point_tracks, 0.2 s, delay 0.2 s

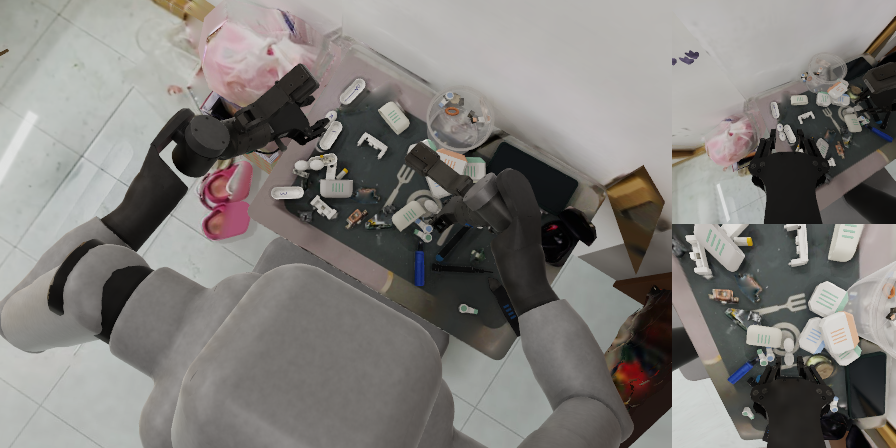R 197 -23 1250, -15 2 99, 67 -73 12, 28. L -36 -191 1155, 61 -31 73, 56 82 -11, 39. Camera 1268, 0 -15 -99
0: (463.9, 209.0, 1.132)
1: (433.6, 221.2, 1.248)
2: (450.7, 202.2, 1.253)
10: (267.1, 126.8, 1.068)
11: (324.8, 126.0, 1.152)
12: (305.7, 98.3, 1.158)

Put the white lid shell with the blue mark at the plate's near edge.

0: (488.3, 223.4, 1.080)
1: (451.6, 226.7, 1.196)
2: (471.7, 209.4, 1.200)
10: (253.7, 143.4, 1.075)
11: (310.0, 151.9, 1.163)
12: (296.2, 121.6, 1.170)
